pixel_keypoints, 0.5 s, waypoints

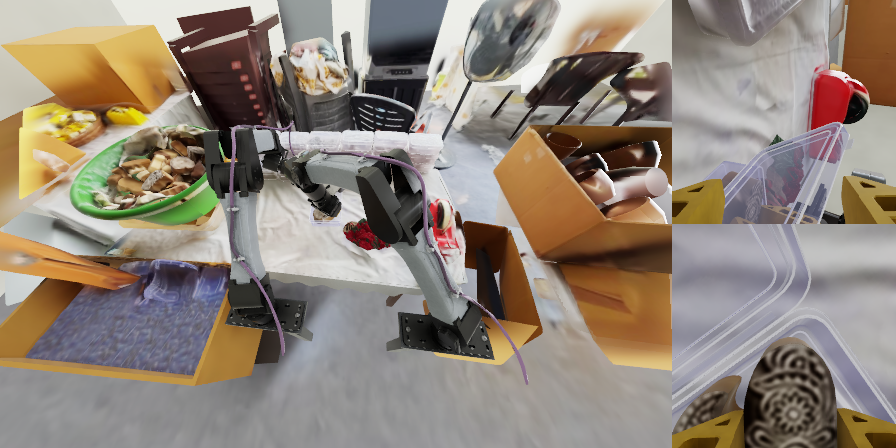R -20 -55 675, 27 28 92, 80 48 -37, 33. L -66 -168 691, 92 26 28, 38 -51 -77, 48. Camera 569, -5 -58 -81

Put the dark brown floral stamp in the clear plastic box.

R485459514492477508500484514 L450415500485420494480442506
